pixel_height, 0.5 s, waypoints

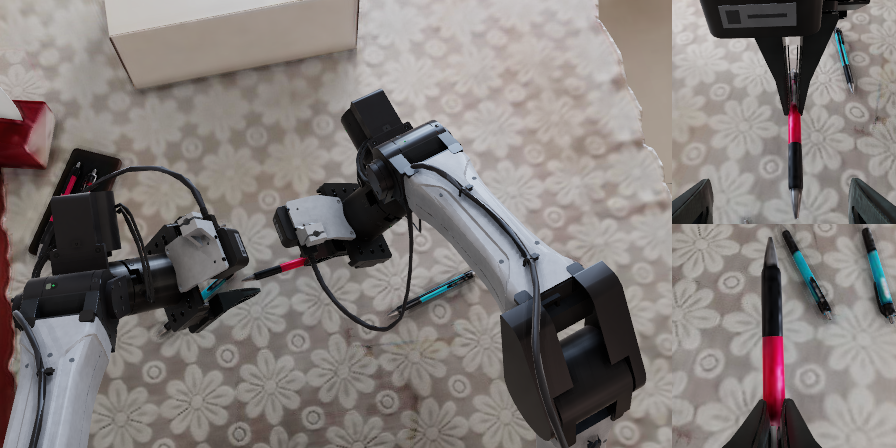R -29 838 241, -62 73 -27, -38 2 92, 8. L -114 785 214, 72 61 34, 40 4 -92, 67. Camera 951, 0 95 32, 100 0 0

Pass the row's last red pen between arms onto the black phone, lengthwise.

R306254118501500504492 L252271135495499501501
